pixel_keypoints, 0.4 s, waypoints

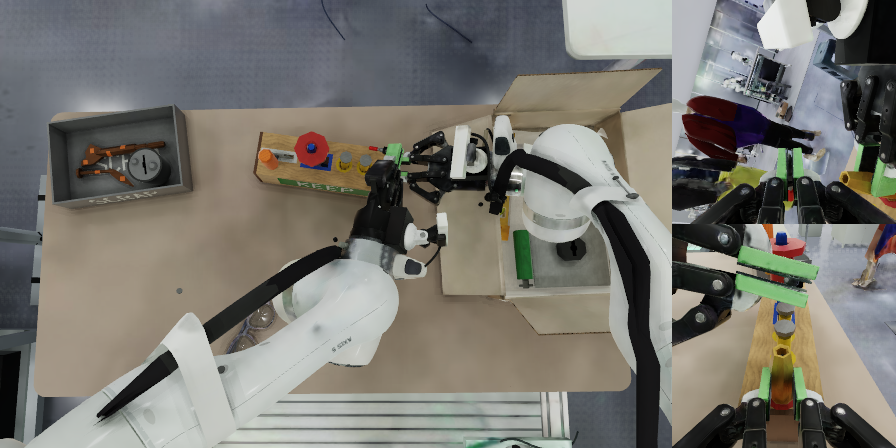R 110 -104 809, -94 -6 33, 11 -99 12, 22. L 97 -118 721, 26 -92 28, 37 36 86, 7. Camera 904, -1 -11 -99

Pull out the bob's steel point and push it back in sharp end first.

R625419500559425502560409499 L543495499556399496562393503
